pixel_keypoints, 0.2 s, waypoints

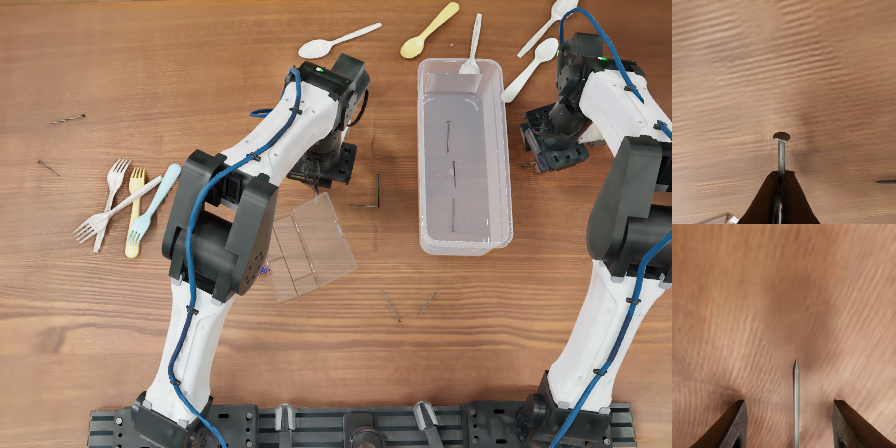R 341 -112 964, 0 30 95, 32 91 -28, 41. L -27 -66 937, -5 40 91, 98 21 -4, 1. Camera 901, -1 -30 -95

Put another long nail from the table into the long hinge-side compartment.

R726358505693388504706430505 L483329371492387394481384394
